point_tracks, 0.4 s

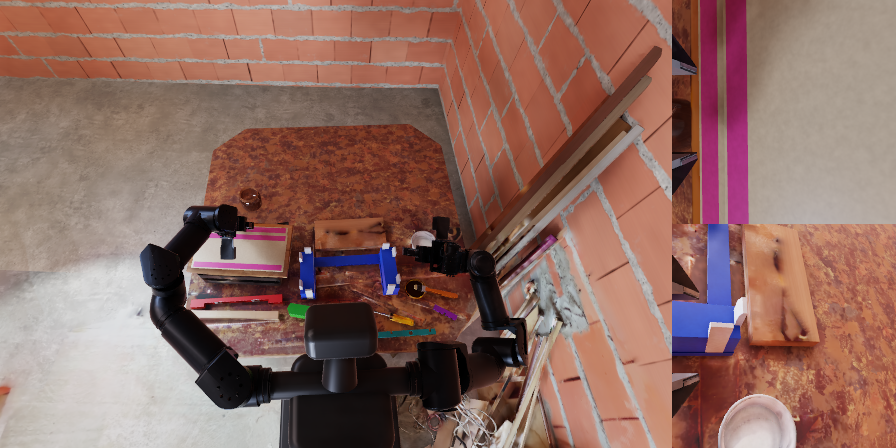R 269 99 1271, -36 -2 93, 93 11 36, 56. L -360 6 1376, 3 7 100, -100 -5 3, 59. Camera 1328, -1 -50 -87
0: (432.6, 255.3, 1.159)
1: (402.6, 251.0, 1.257)
2: (420.8, 252.7, 1.284)
10: (232.7, 223.3, 1.257)
11: (232.4, 225.2, 1.377)
12: (252.6, 226.1, 1.375)

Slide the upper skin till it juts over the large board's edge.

0: (432.6, 255.2, 1.159)
1: (402.7, 250.9, 1.257)
2: (420.9, 252.6, 1.284)
10: (234.5, 226.8, 1.275)
11: (233.8, 228.5, 1.396)
12: (254.1, 229.5, 1.394)
